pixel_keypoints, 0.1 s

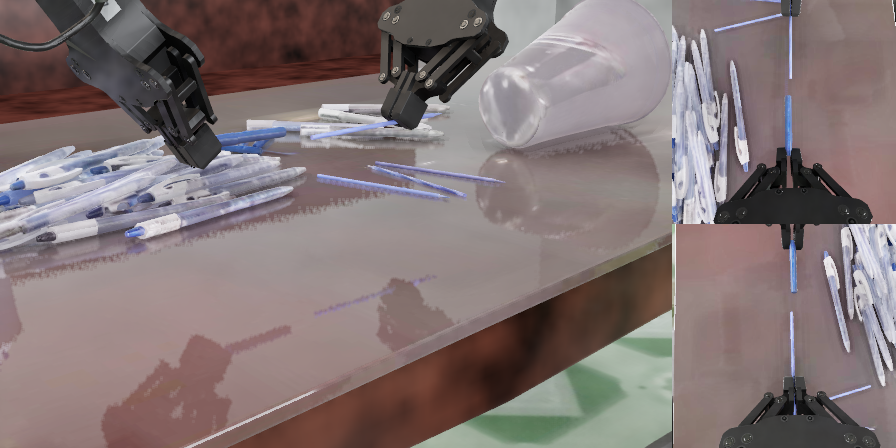R 40 -68 552, -43 90 -10, -64 -22 73, 2. L -72 -39 467, 45 67 59, 64 22 -73, 4. Camera 160, -1 -95 -30

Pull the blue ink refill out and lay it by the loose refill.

R643111501571335503552330497 L218117500373392503353384496
